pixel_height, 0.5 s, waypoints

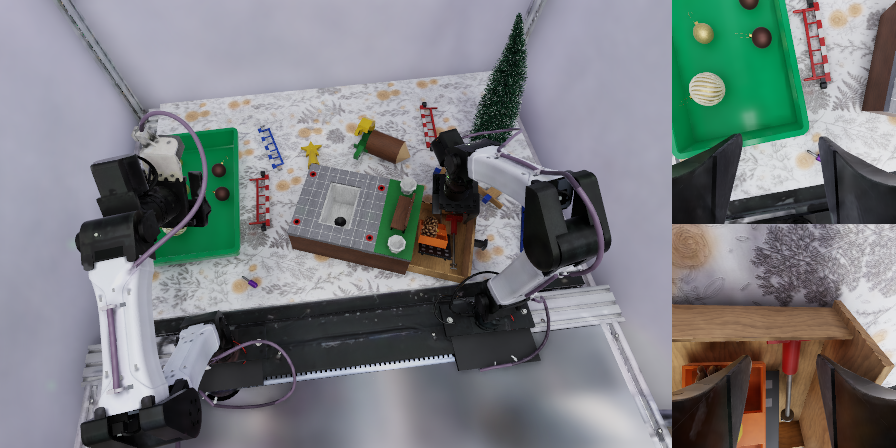R 277 837 447, 18 97 15, 98 -16 -12, 55. L -302 631 369, 6 66 75, 100 -1 -7, 63. Camera 881, -2 89 46, 100 2 0

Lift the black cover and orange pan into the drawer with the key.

R450214099498506519499 L190205250500500500501
